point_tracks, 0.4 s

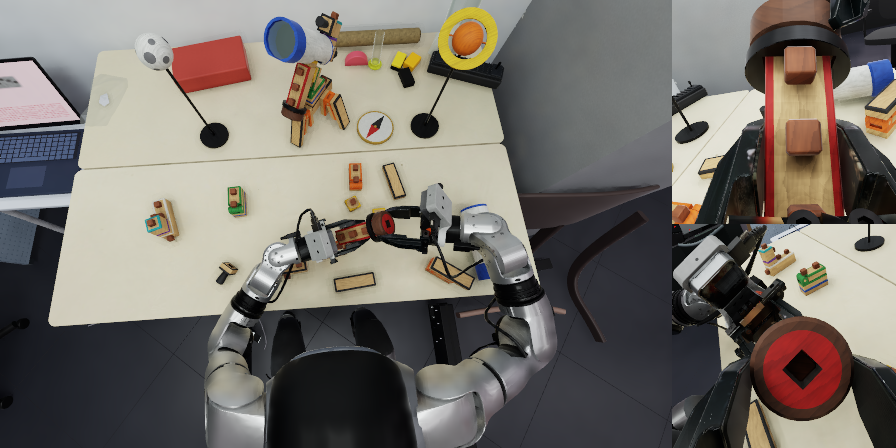R 93 2 542, -95 -7 30, 23 -82 53, 51. L 52 14 581, 95 -30 8, 30 95 -1, 31. Camera 703, 0 -27 -96
0: (455.3, 229.8, 0.505)
1: (383.1, 241.4, 0.523)
2: (388.4, 210.0, 0.561)
10: (304.1, 249.4, 0.571)
11: (365.9, 243.3, 0.580)
12: (358.1, 218.7, 0.581)

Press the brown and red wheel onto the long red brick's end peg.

0: (455.1, 230.0, 0.506)
1: (383.5, 238.8, 0.527)
2: (387.9, 212.6, 0.559)
10: (303.9, 248.9, 0.572)
11: (364.9, 240.6, 0.581)
12: (359.0, 221.4, 0.581)
